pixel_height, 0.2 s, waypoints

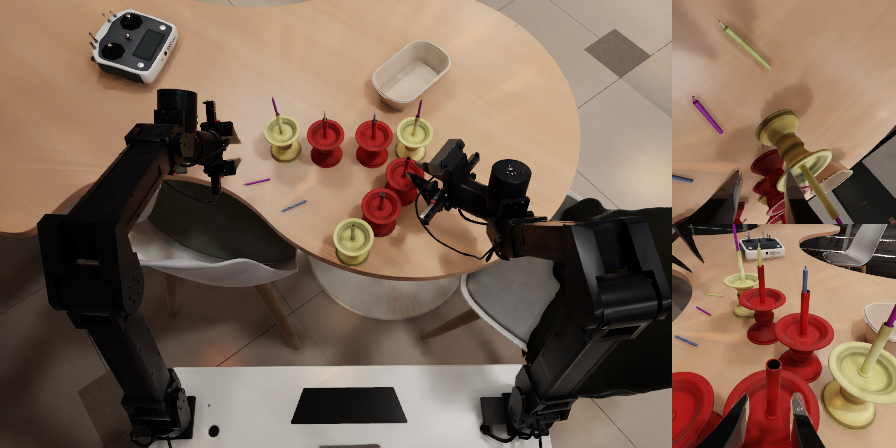R 145 797 467, -75 28 61, 64 4 77, 26. L -203 806 522, 35 82 46, -5 -47 88, 28. Camera 902, -1 91 41, 100 1 0

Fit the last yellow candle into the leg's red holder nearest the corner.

R418172105500500500502 L231155080484483493501
